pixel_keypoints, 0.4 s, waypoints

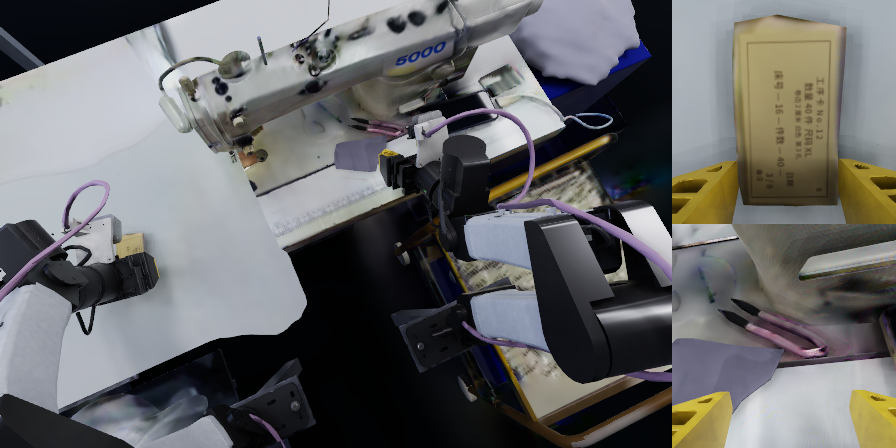R 125 -135 712, -36 -61 71, 93 -33 19, 62. L -351 86 667, -5 -1 100, 97 -25 5, 51. Camera 704, 0 -22 -98

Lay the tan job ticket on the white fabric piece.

R604438495547391490591371491 L256588523313559518276573518
